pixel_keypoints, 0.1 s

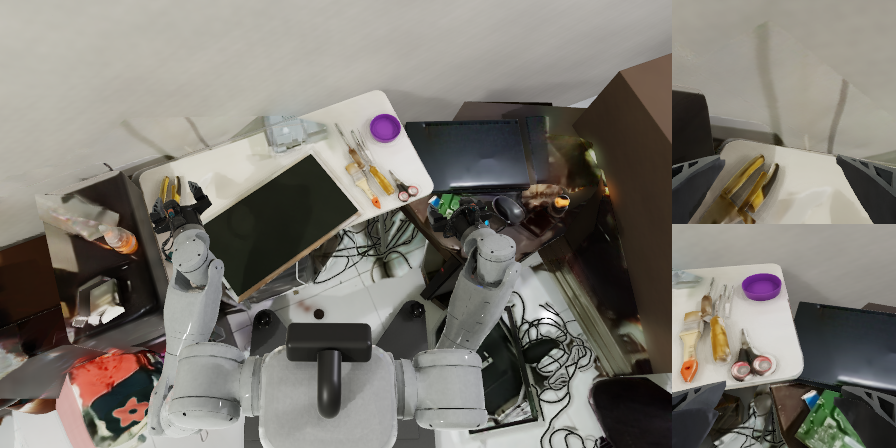R 290 -49 1234, -22 -53 82, 97 -22 12, 79. L -409 -79 1208, -41 -67 62, 87 -48 6, 79. Camera 1272, 0 -35 -94

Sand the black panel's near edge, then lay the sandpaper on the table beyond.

L353514510356457516324490513
